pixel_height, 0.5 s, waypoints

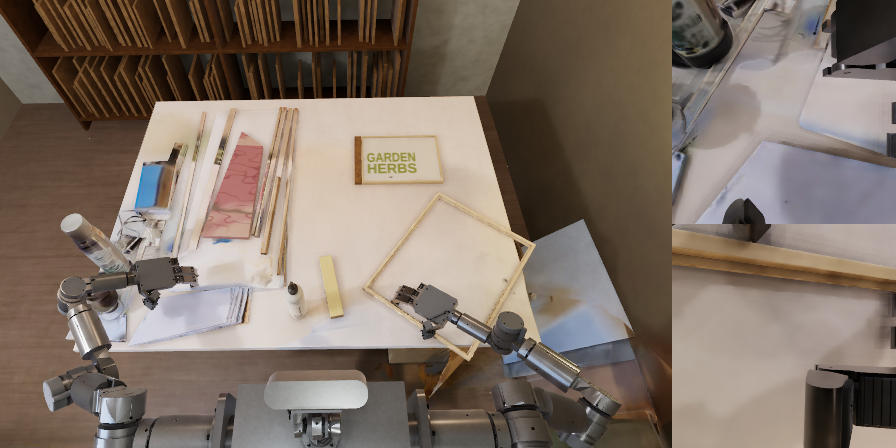R 261 1313 478, -1 100 -5, 36 -4 -93, 124, tips -67 -31 153, -104 -172 145, -80 -192 142, -6 -90 64. L -582 1251 549, -40 91 -13, 53 35 77, 124, tips -62 50 146, -93 190 127, -71 215 121, -11 105 33. Camera 1335, -1 84 54, 100 1 0

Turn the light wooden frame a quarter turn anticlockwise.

R428321022501484500501t499499500i500500500m500500500r500500500 L166291084500500500499t500500500i500500500m500500500r500500500
